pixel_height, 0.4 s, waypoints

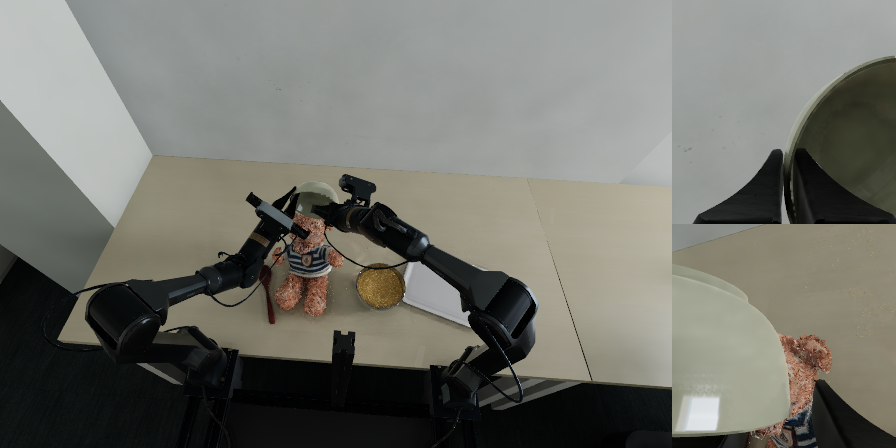R 6 703 515, -37 71 60, 89 45 2, 34. L -90 647 538, 47 -15 87, 81 47 -36, 5. Camera 961, 1 82 57, 100 -1 0

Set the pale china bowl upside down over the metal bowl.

R334216259500500500466 L294193315501500500495
